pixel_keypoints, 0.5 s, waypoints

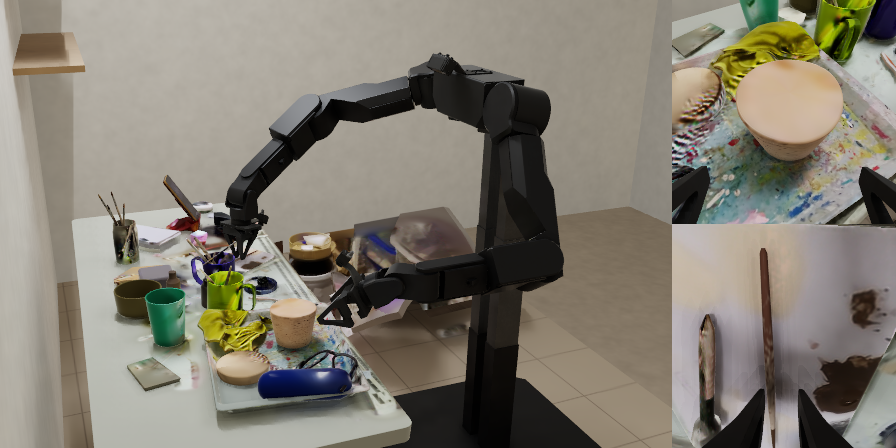R -268 86 2109, -7 97 25, 81 20 -55, 21. L -14 184 1634, -84 39 38, 26 -32 91, 100. Camera 833, 0 -94 -34

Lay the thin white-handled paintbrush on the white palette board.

R421433501408493505429501495 L541597500501609502486646498
